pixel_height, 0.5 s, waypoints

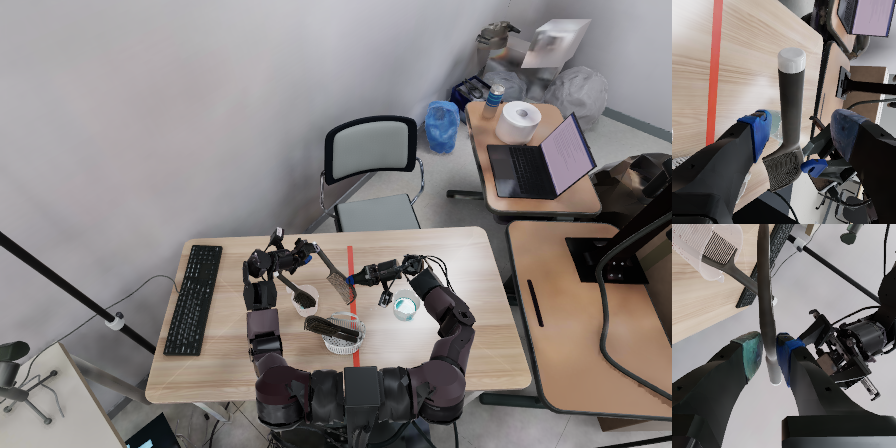R 12 1034 515, -93 37 -6, -29 -81 -51, 9. L -92 992 588, 70 53 48, 53 -84 14, 41. Camera 1267, -2 82 57, 100 3 0

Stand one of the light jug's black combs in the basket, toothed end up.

R329293285430550483491 L294276213531459531501
